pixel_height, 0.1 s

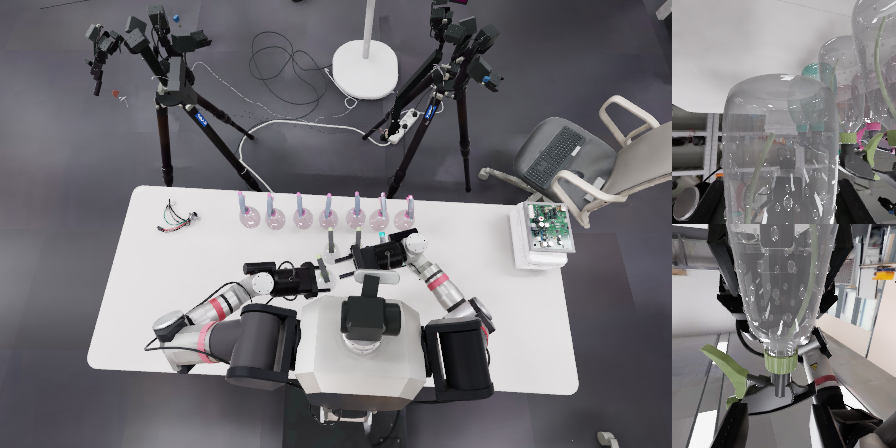R 15 1083 224, -96 -2 -26, 26 0 -96, 38. L -38 1190 211, 84 52 17, -20 0 98, 66. Camera 1386, 0 95 32, 100 0 0

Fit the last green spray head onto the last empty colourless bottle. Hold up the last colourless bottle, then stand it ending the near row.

R340267335518484501501 L324279197500500500460
